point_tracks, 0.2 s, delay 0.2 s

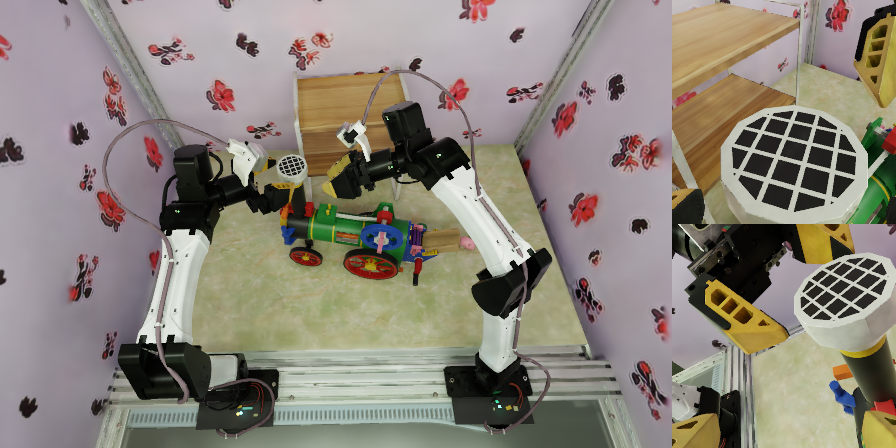R -11 -90 736, -93 23 30, 14 -52 84, 60. L -118 -105 764, 81 -34 48, 57 69 -46, 79. Camera 961, -2 -53 -85
0: (387.5, 163.8, 0.700)
1: (327.6, 188.7, 0.702)
2: (333.7, 172.3, 0.769)
10: (226.7, 191.6, 0.706)
11: (292.2, 189.8, 0.742)
12: (269.3, 160.9, 0.787)

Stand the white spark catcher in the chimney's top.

0: (387.5, 163.8, 0.700)
1: (327.6, 188.7, 0.702)
2: (333.7, 172.2, 0.769)
10: (217.7, 193.5, 0.693)
11: (284.7, 191.3, 0.730)
12: (261.4, 161.9, 0.775)
